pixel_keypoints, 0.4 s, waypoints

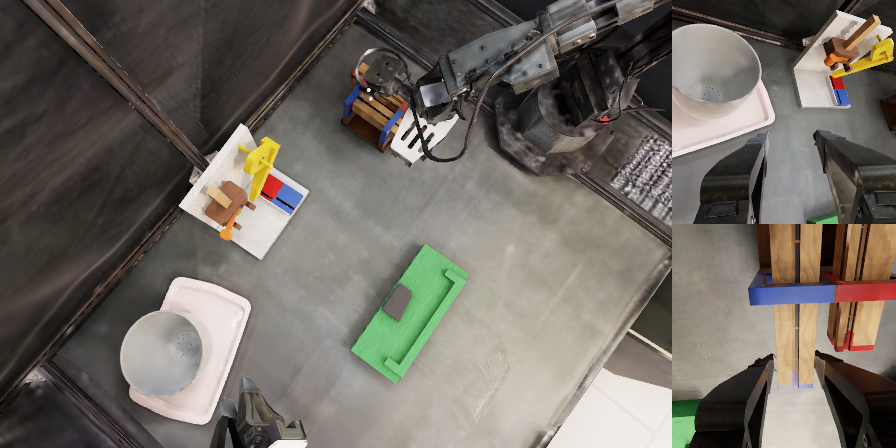R 142 -137 720, -1 17 98, 61 -78 14, 28. L -125 215 537, -38 -62 68, 61 -72 -32, 36. Camera 766, 0 -18 -98

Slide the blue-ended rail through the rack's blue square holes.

R595324503574378506581364500 L426884501414734499388777502
